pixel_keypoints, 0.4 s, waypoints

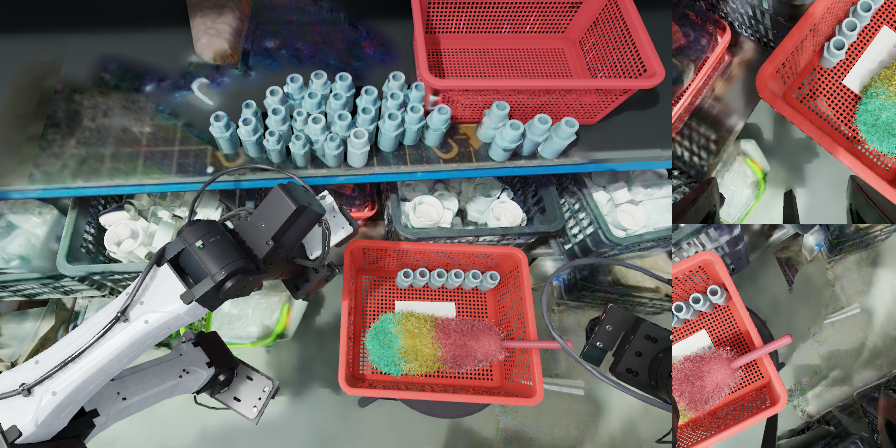R 356 145 481, 23 -1 97, 88 43 -20, 98. L -26 52 640, 42 7 91, 59 74 -32, 63. Camera 800, 0 -42 -91

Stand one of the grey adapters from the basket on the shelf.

L515569673561589633545540622
